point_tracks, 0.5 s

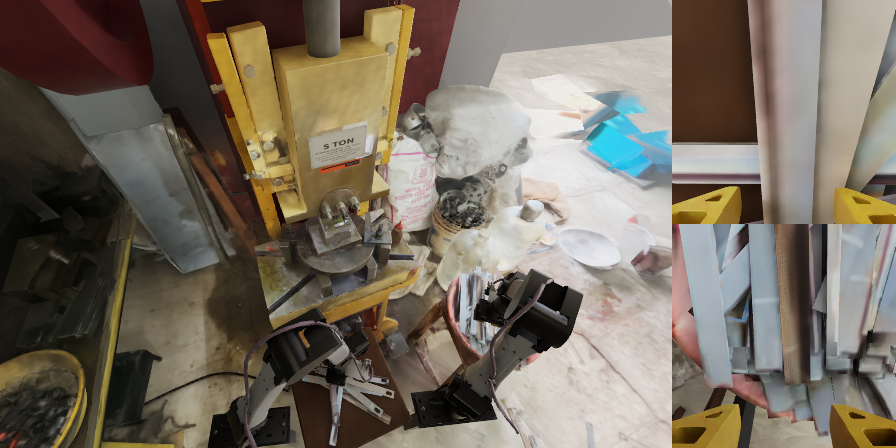R 527 338 941, 7 60 80, 93 24 -26, 38. L 9 505 921, 1 65 76, -18 75 -64, 39. Camera 1603, -3 -64 -77
0: (500.5, 308.4, 0.845)
1: (477.3, 317.6, 0.949)
2: (495.2, 323.2, 0.933)
10: (338.3, 361.8, 0.830)
11: (337.1, 380.6, 0.902)
12: (340.0, 361.8, 0.940)

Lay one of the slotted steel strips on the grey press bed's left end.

0: (500.5, 308.3, 0.846)
1: (477.2, 317.6, 0.949)
2: (495.1, 323.1, 0.933)
10: (338.5, 361.9, 0.836)
11: (338.0, 374.5, 0.920)
12: (339.0, 368.2, 0.933)
